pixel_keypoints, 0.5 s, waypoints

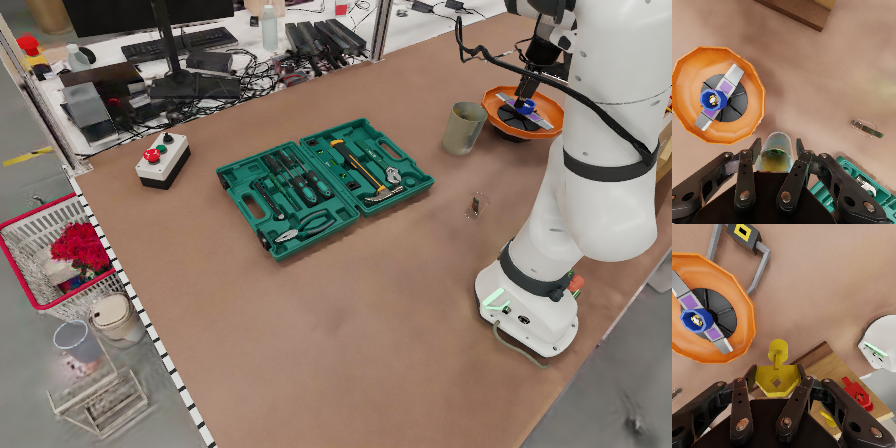R 828 -426 1148, -2 81 59, 98 -8 15, 66. L 502 -343 1050, -8 63 77, -33 71 -62, 61. Camera 757, 8 -64 -76

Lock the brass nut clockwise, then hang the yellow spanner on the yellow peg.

R811245479796314473803307479 L703251497682324499682305495
